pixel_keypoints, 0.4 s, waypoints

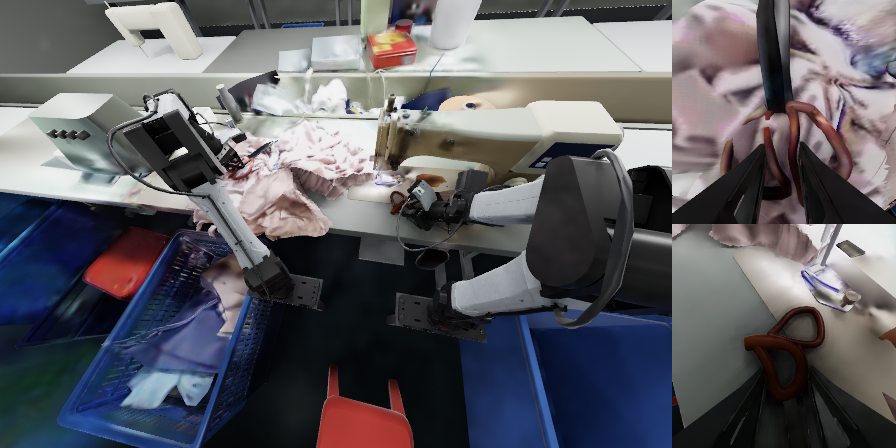R 242 -45 619, -44 -11 89, 66 -72 23, 46. L -358 -225 692, 35 24 91, 67 62 -42, 36. Camera 558, -8 -47 -88

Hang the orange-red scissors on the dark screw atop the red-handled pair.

R609483482572483493576476476 L372379504404413515401408493
